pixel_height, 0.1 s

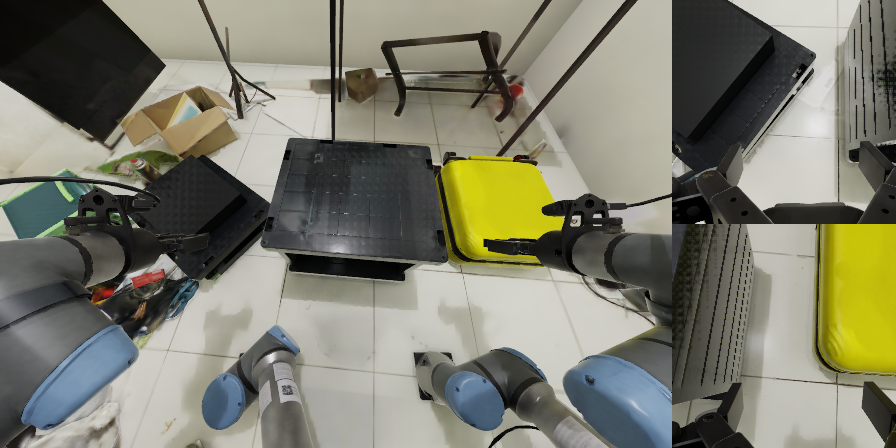R 426 458 160, 2 90 44, 100 -2 1, 87. L -353 422 161, -2 86 51, 100 2 1, 87. Camera 865, 0 91 42, 100 0 0

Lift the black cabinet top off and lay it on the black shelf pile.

L191237444501501503500
